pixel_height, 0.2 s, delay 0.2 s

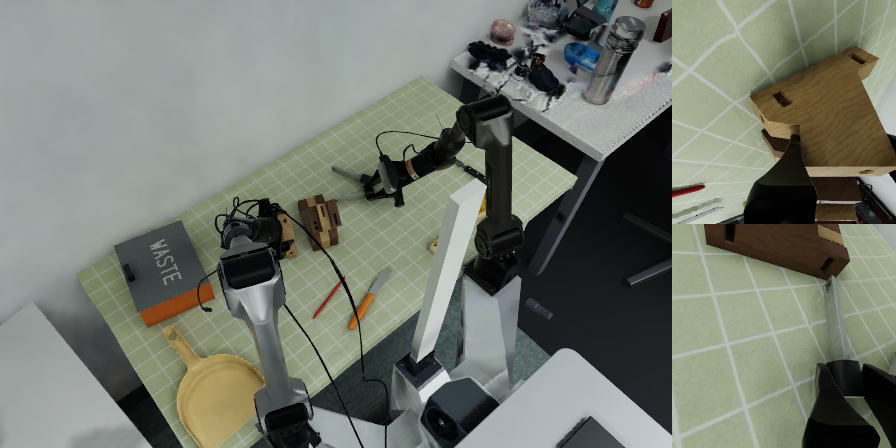R 92 1123 969, -76 65 2, -27 -34 90, 28. L -124 1062 801, 36 71 61, -25 -56 79, 64. Camera 1147, 0 79 61, 100 0 0

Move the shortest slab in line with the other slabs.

R370192024500500500489 L293222098502501500489
